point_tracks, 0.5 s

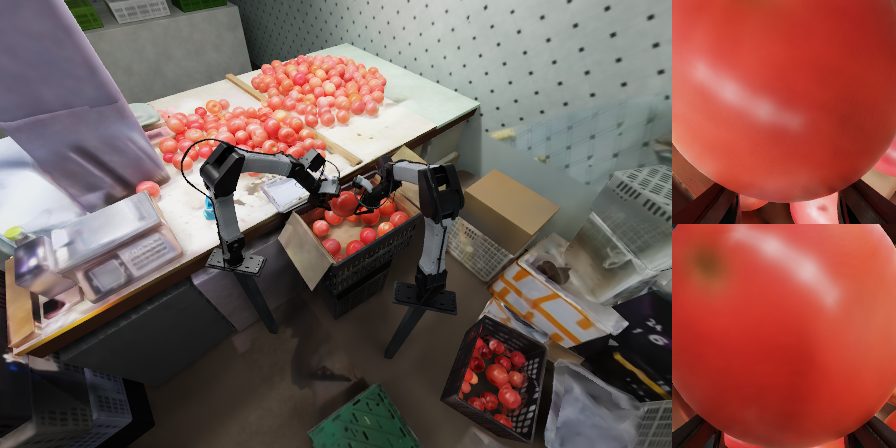R 88 -63 1065, -68 50 53, 24 -53 81, 62. L -21 -83 1077, 59 52 62, -26 85 -47, 50. Camera 891, 0 -62 -78
0: (381.8, 190.7, 1.001)
1: (356.5, 213.3, 1.032)
2: (360.1, 203.2, 1.098)
10: (311.2, 184.7, 1.003)
11: (328.3, 210.3, 1.060)
12: (333.0, 196.0, 1.093)

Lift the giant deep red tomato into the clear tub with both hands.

0: (362.4, 176.8, 0.981)
1: (334.5, 196.7, 1.012)
2: (339.8, 186.8, 1.075)
10: (297.6, 171.4, 1.006)
11: (317.1, 197.7, 1.051)
12: (323.8, 184.0, 1.080)
